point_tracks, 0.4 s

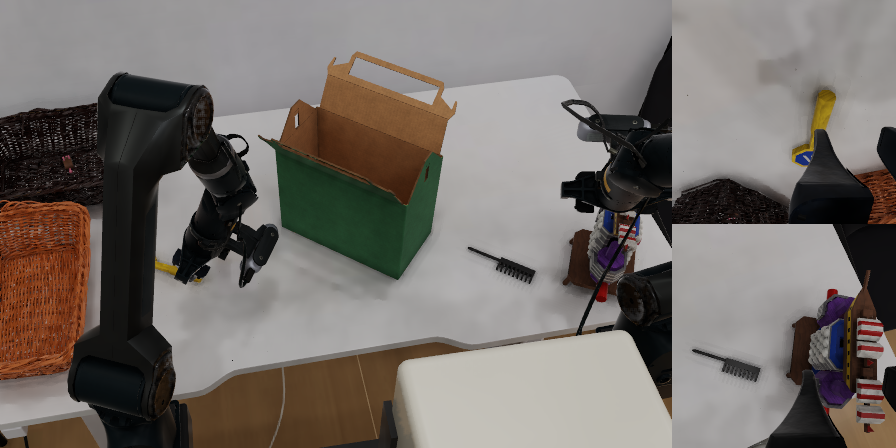R 386 -33 1037, 18 17 97, 98 2 -18, 48. L -221 61 1150, -34 49 80, -33 74 -59, 40. Camera 989, 0 -64 -77
0: (625.9, 181.6, 0.921)
1: (583.3, 200.6, 1.044)
2: (634.0, 201.4, 1.031)
10: (211.0, 225.6, 1.054)
11: (186.4, 277.6, 1.133)
12: (203.5, 248.1, 1.168)

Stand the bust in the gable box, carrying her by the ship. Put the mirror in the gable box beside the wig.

0: (644.8, 181.6, 0.936)
1: (598.3, 196.7, 1.059)
2: (648.7, 204.6, 1.046)
10: (213.3, 227.1, 1.063)
11: (186.6, 277.6, 1.141)
12: (204.6, 249.3, 1.177)
